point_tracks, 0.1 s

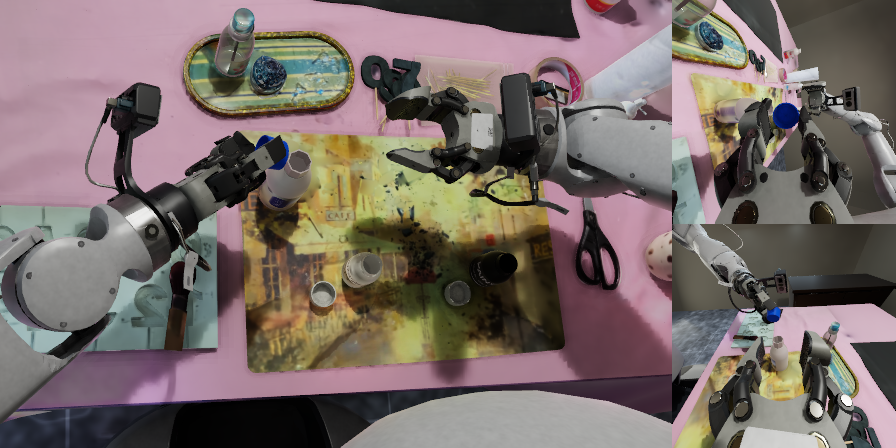R 62 -101 724, -97 -5 -24, 0 -97 24, 51. L -75 -75 711, 66 -52 55, 58 -11 -81, 34. Camera 849, 28 -22 -93
0: (496.8, 139.2, 0.753)
1: (395.1, 161.0, 0.716)
2: (393.5, 99.0, 0.733)
10: (173.9, 211.2, 0.646)
11: (277.3, 147.6, 0.689)
12: (251.5, 157.9, 0.733)

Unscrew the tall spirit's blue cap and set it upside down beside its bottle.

0: (551.6, 145.2, 0.765)
1: (450.4, 157.8, 0.732)
2: (453.1, 97.4, 0.751)
10: (184.8, 224.3, 0.650)
11: (278.8, 174.5, 0.720)
12: (251.4, 175.6, 0.746)
